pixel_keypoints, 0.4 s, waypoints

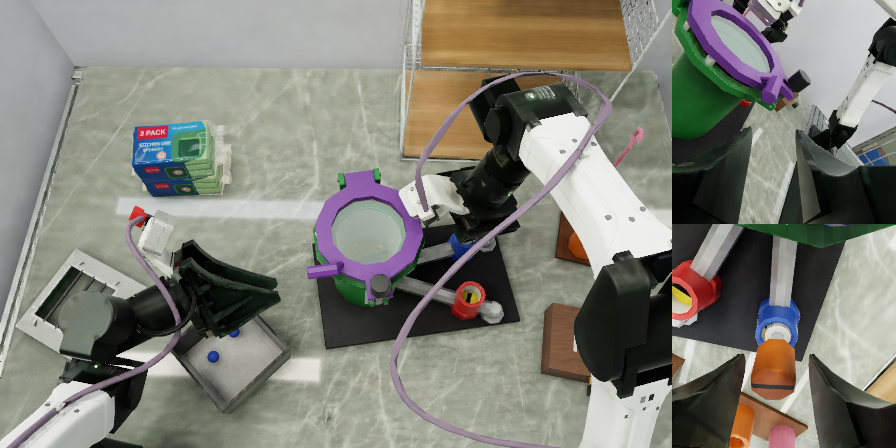R 199 -3 835, -31 52 79, -37 -84 40, 52. L -89 79 699, 90 -43 7, 22 29 -93, 34. Camera 869, -3 -43 -90

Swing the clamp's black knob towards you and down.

R686407403638513418625439424 L341659500431607503427583497
